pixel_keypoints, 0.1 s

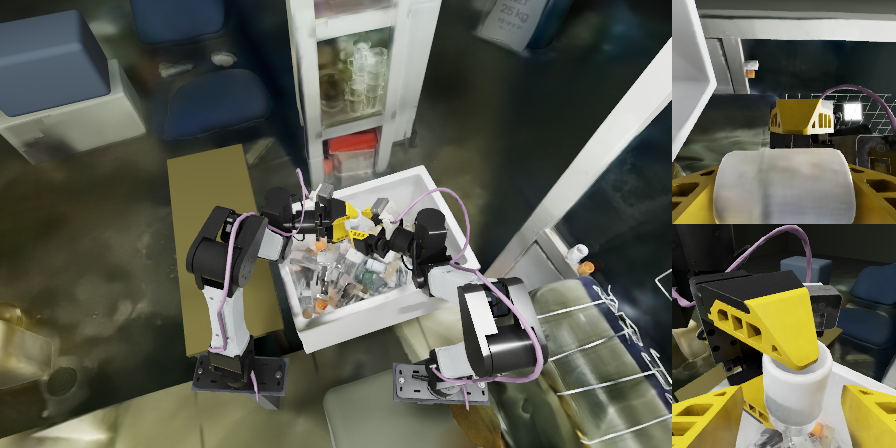R 55 -1 921, -83 -36 43, 53 -73 43, 56. L 38 -6 933, 100 -2 2, 1 -54 -84, 58. Camera 1281, 0 -51 -86

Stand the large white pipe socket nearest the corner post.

R566523509511516506529478511 L466497500517483503515508497
